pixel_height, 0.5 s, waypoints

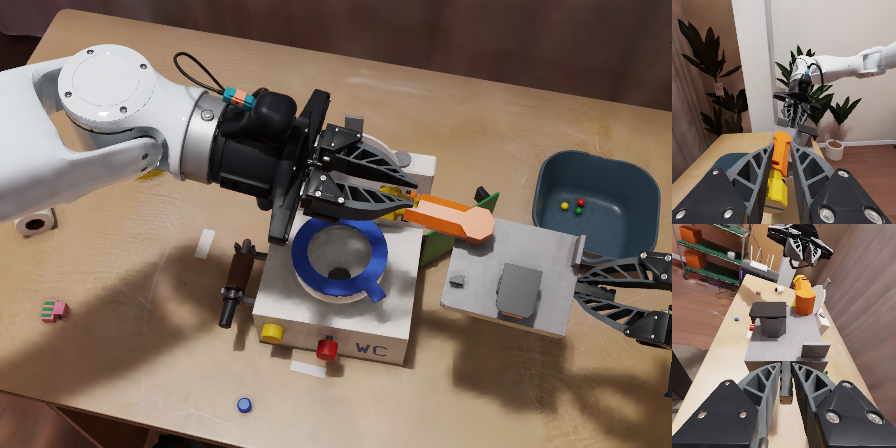R 225 575 272, -74 53 41, 26 -34 90, 12. L 53 514 336, 96 13 -23, -24 5 -97, 19. Camera 809, 0 86 51, 100 0 0

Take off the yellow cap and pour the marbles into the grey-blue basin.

R591290234500501500488 L397194293530504494499
